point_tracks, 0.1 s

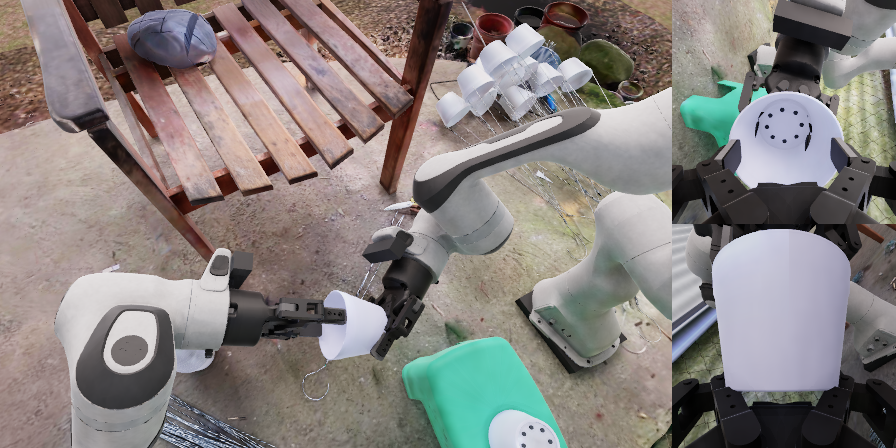R 50 193 580, -54 74 -41, -42 19 89, 62. L -11 150 560, 90 17 39, 43 -44 -79, 80. Camera 969, 0 -48 -88
0: (403.8, 285.8, 0.629)
1: (381.7, 350.6, 0.543)
2: (355.8, 344.9, 0.616)
10: (249.2, 318.2, 0.513)
11: (343.1, 315.6, 0.520)
12: (315.7, 330.8, 0.599)

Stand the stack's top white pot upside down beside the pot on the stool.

0: (404.9, 285.6, 0.628)
1: (382.9, 350.3, 0.543)
2: (356.9, 344.6, 0.616)
10: (247.6, 317.7, 0.511)
11: (340.7, 315.9, 0.521)
12: (315.3, 330.1, 0.595)
